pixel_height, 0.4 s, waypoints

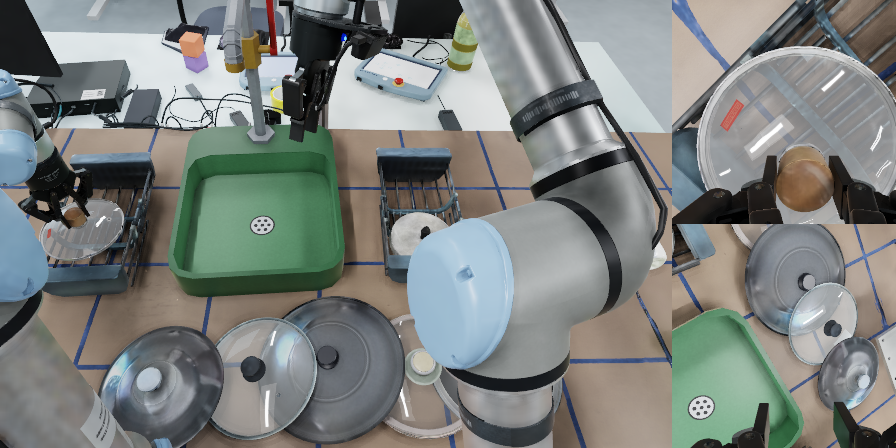R -38 455 542, -15 93 -34, -38 -37 -85, 46. L -523 725 574, 0 100 -3, 62 2 78, 36. Camera 869, 2 79 62, 100 -3 0

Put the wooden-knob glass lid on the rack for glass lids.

R304130413500500500501 L082226115501500499464
